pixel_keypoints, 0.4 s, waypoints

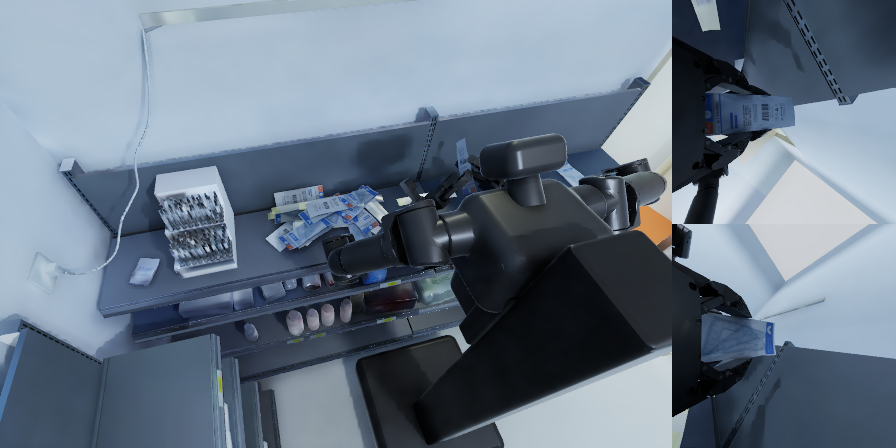R 443 -225 1193, -82 -57 -12, -14 -1 99, 75. L 446 -177 1193, 72 -68 12, 19 3 -98, 75. Camera 1027, 0 -60 -80

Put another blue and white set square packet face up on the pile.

R652435500632401505620408495 L603459499637421487617428510
